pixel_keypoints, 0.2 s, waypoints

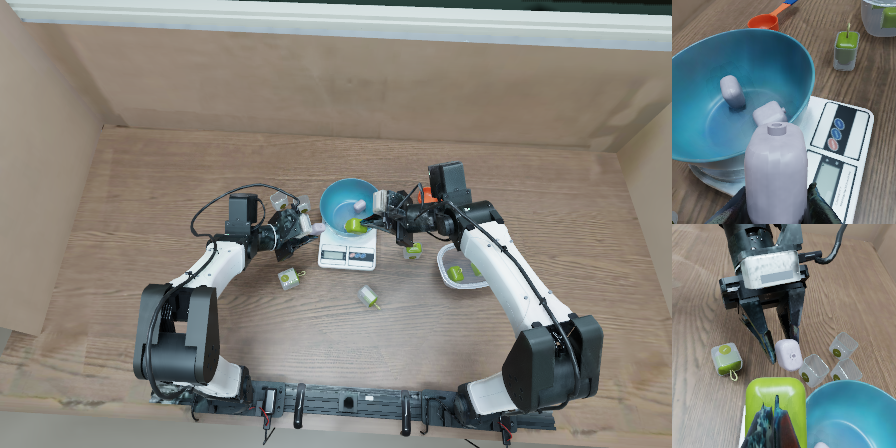R 64 -2 757, -89 10 45, 3 -96 29, 3. L -60 22 876, 82 -8 57, 30 90 -31, 21. Camera 928, 0 -46 -89

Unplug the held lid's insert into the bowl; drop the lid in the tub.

R608510471549516488550506488 L432503475477499496473488489
